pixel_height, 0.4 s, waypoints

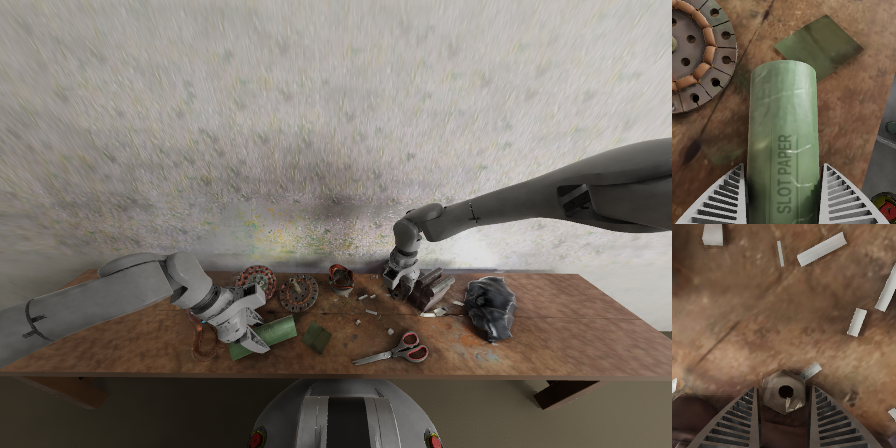R 240 618 466, 10 99 10, -71 0 70, 45. L -219 598 295, 30 95 12, 37 0 -93, 65. Base. Camera 638, 0 54 84, 100 0 0

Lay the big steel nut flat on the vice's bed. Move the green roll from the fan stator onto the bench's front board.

R398293019500500500501 L264337037500500500496 B500500500
